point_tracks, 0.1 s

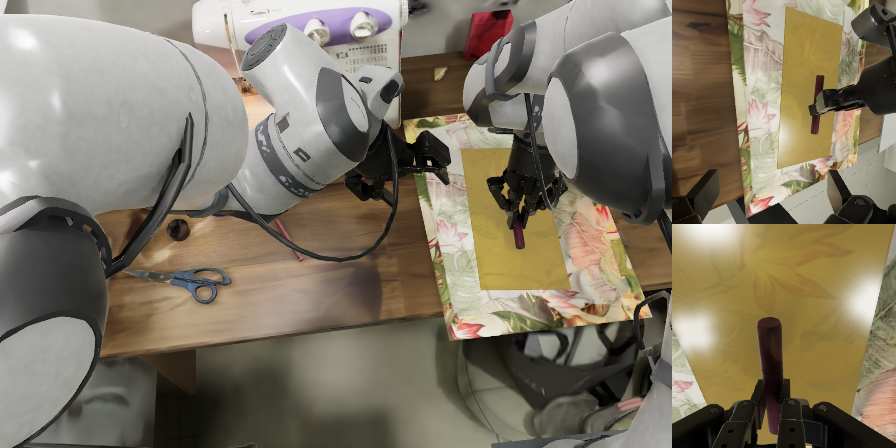R 322 -7 953, 0 78 62, 100 0 -1, 16. L 129 -50 821, 60 40 70, 80 -34 -49, 88. Camera 873, -3 -48 -88
0: (532.4, 162.7, 0.879)
1: (507.0, 220.2, 0.954)
2: (527.4, 220.3, 0.953)
10: (377.4, 152.4, 0.737)
11: (452.1, 177.5, 0.794)
12: (390.0, 203.8, 0.847)

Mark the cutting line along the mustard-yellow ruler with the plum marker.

0: (532.5, 164.3, 0.883)
1: (513.9, 221.3, 0.959)
2: (525.2, 221.0, 0.959)
10: (377.6, 152.4, 0.740)
11: (452.2, 177.4, 0.797)
12: (390.1, 203.7, 0.850)
